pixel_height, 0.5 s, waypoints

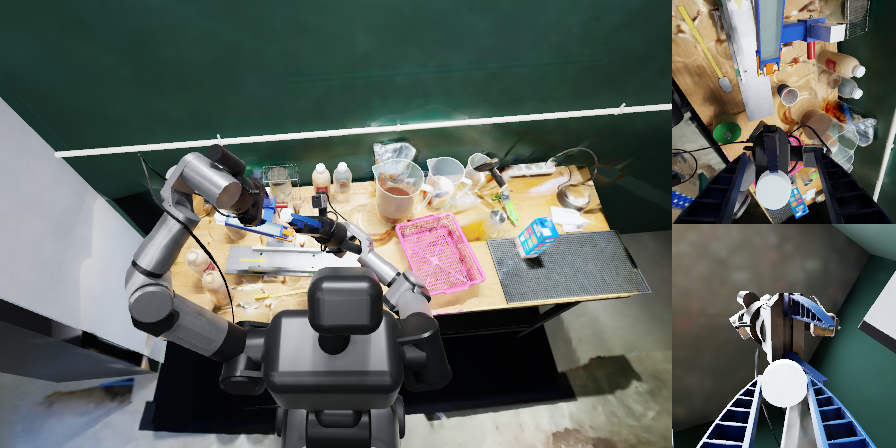R -145 838 520, -56 -82 -16, -81 49 31, 37. L -205 809 531, 20 91 35, 7 -37 93, 59. Camera 1344, -1 86 51, 100 2 0

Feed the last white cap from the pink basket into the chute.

R289217505500500500486 L271212578507507481501
